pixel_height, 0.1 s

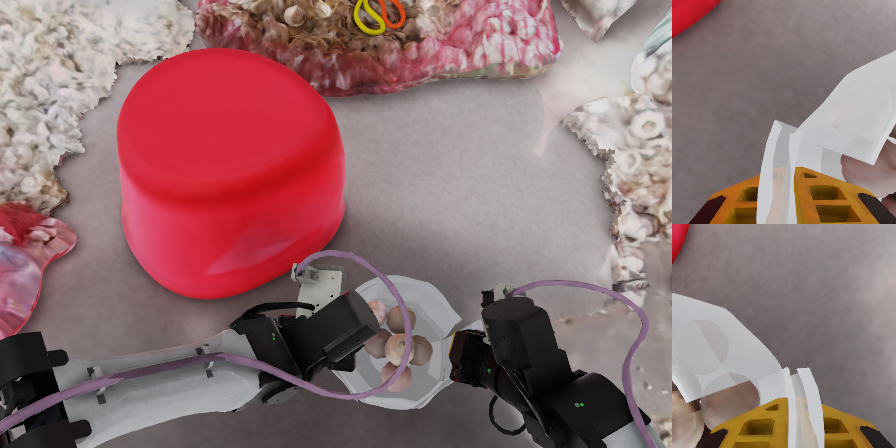R 230 722 207, -15 83 53, 96 25 -12, 3. L 42 732 230, 29 83 48, 96 -26 -14, 3. Camera 870, 6 88 48, 100 -6 0

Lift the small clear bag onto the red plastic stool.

R470329181508502501497 L331312176505496499497
